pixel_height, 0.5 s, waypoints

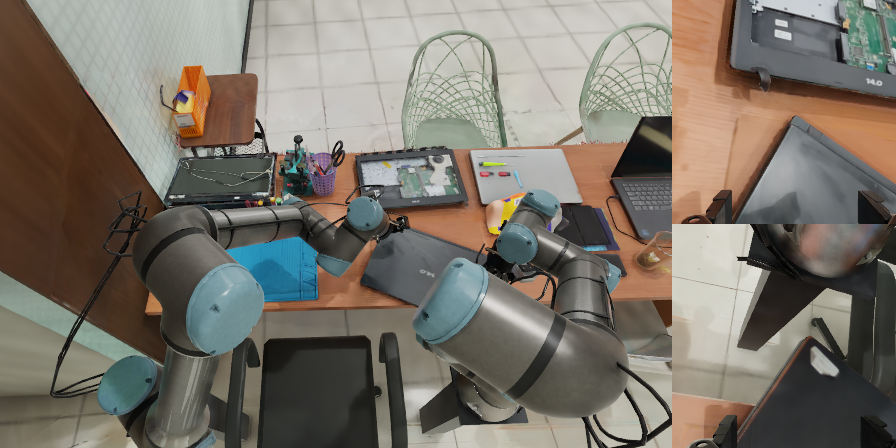R 368 996 410, -22 93 -28, -95 -27 -18, 87. L 126 993 592, 27 90 36, 94 -32 10, 87. Camera 1070, -2 85 53, 100 2 0

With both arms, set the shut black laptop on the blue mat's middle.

R476296034500500500501 L386240036500500500500
